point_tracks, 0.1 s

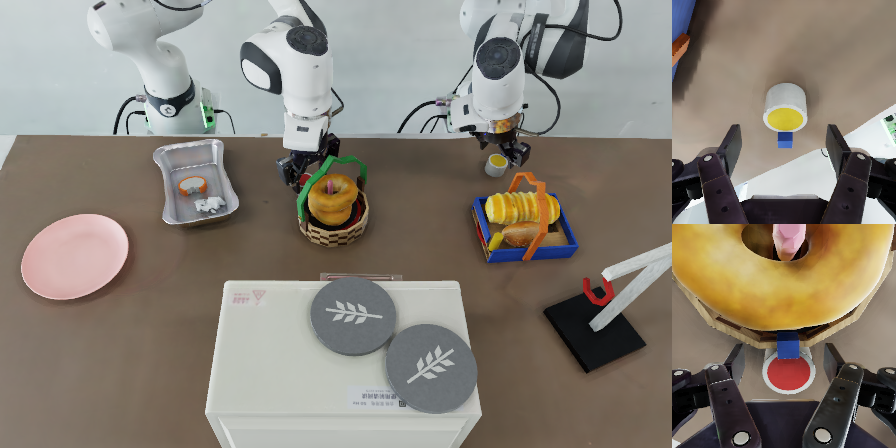R -57 -90 1124, -2 61 79, -81 46 -38, 66. L 357 -152 1150, 28 34 90, -67 -60 43, 73. Camera 887, 3 -59 -80
0: (308.3, 140.9, 1.029)
1: (325.8, 173.7, 1.140)
2: (292.7, 190.8, 1.108)
10: (498.3, 127.3, 1.043)
11: (481.6, 143.6, 1.170)
12: (515.5, 166.4, 1.130)

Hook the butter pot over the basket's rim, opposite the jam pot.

0: (298.3, 115.5, 0.971)
1: (317.9, 152.8, 1.082)
2: (282.3, 169.8, 1.050)
10: (497.6, 130.2, 1.042)
11: (480.9, 145.5, 1.170)
12: (514.4, 168.6, 1.131)
